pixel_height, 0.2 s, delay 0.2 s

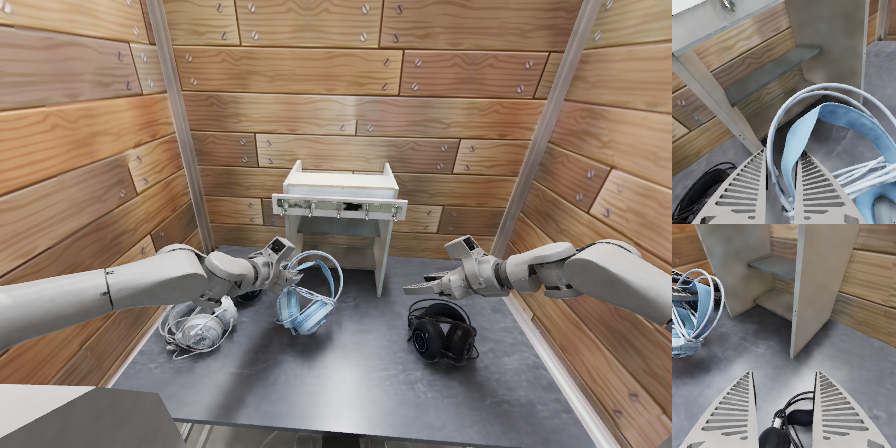R 242 505 581, -45 66 61, 81 1 59, 79. L -112 509 643, 29 55 78, 77 36 -53, 39. Base. Camera 685, 1 48 88, 100 -2 0

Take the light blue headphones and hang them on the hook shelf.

R402281194519504502502 L301262201522504504461 B500500500
